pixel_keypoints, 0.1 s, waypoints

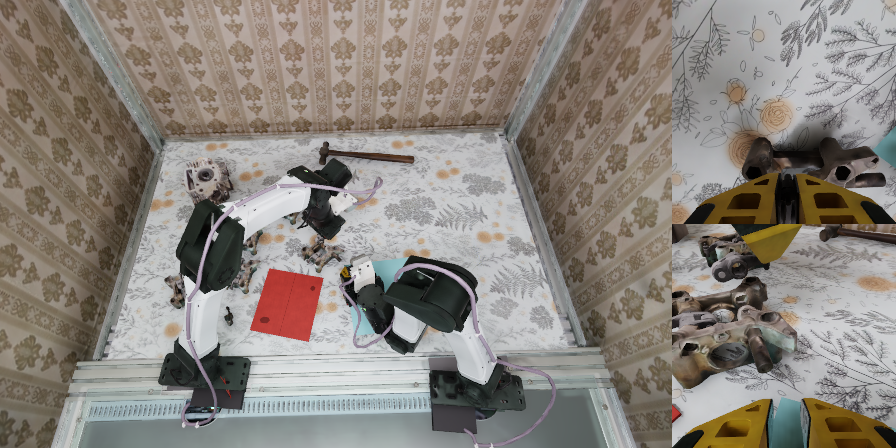R 37 118 998, -39 -57 72, 91 -37 20, 14. L -20 17 1007, 15 40 90, 70 60 -38, 6. Camera 946, -3 -52 -85

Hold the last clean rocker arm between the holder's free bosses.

R535618500509571501519565500 L485481503496513504491507502
